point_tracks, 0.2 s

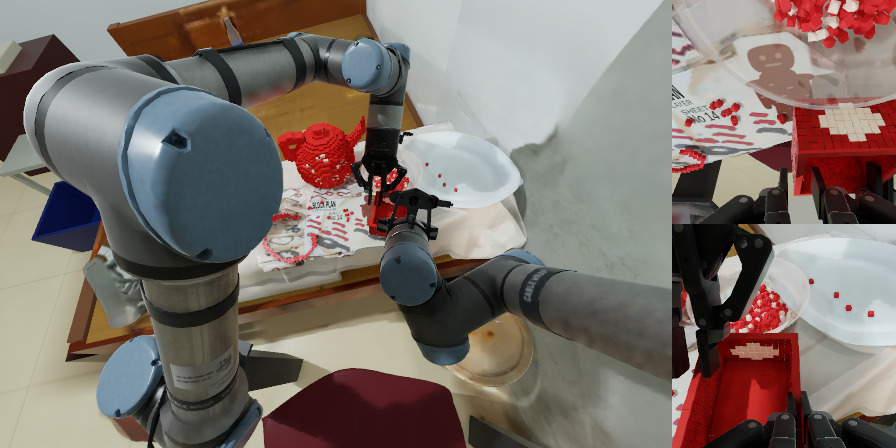R 171 -8 644, 25 -25 94, 96 16 -21, 7. L 98 -60 660, -5 92 38, 96 15 -23, 23. Camera 654, -14 -46 -88
0: (406.5, 235.1, 0.532)
1: (400.8, 219.8, 0.647)
2: (412.1, 221.5, 0.642)
10: (380.9, 150.3, 0.614)
11: (383.8, 201.0, 0.655)
12: (366.7, 198.8, 0.665)

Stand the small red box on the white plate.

0: (406.5, 235.1, 0.532)
1: (402.2, 220.0, 0.647)
2: (410.6, 221.3, 0.642)
10: (380.9, 148.8, 0.611)
11: (383.7, 199.8, 0.652)
12: (366.7, 197.6, 0.662)
